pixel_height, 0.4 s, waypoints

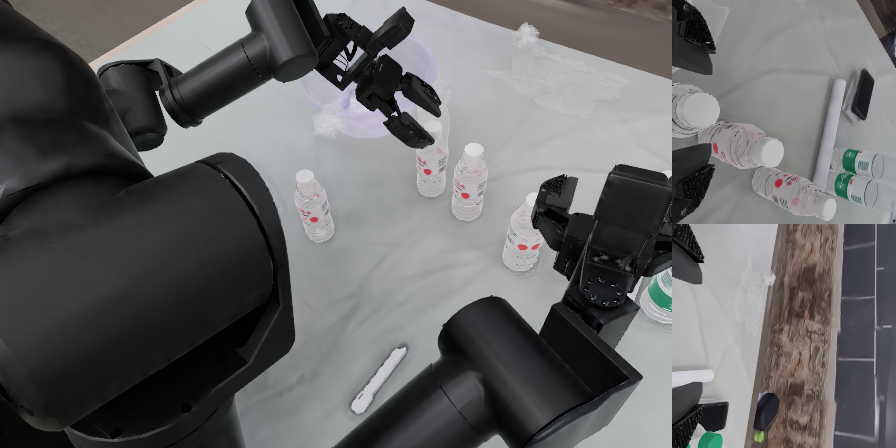R 278 487 383, 46 25 85, 88 -2 -47, 82. L 94 606 646, 70 68 -21, -29 0 -96, 63. Camera 776, -12 80 59, 99 15 0

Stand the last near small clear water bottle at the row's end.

L404119208499492500499
